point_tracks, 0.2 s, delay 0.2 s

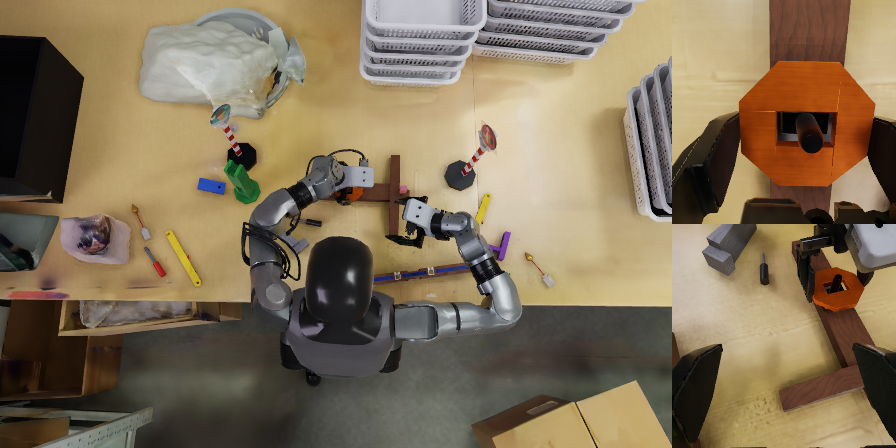R 138 -10 1228, -79 -9 60, 29 -93 24, 81. L 32 -90 1346, 34 21 92, -5 98 -21, 70. Camera 1340, 0 -22 -98
0: (441.5, 224.4, 1.155)
1: (388.9, 239.7, 1.215)
2: (400.3, 200.0, 1.240)
10: (332.7, 175.1, 1.236)
11: (347.8, 205.9, 1.337)
12: (349.4, 172.2, 1.356)

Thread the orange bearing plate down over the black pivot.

0: (441.5, 224.3, 1.155)
1: (388.9, 239.9, 1.215)
2: (400.4, 199.7, 1.240)
10: (331.9, 175.3, 1.238)
11: (348.1, 199.1, 1.342)
12: (349.2, 180.9, 1.353)
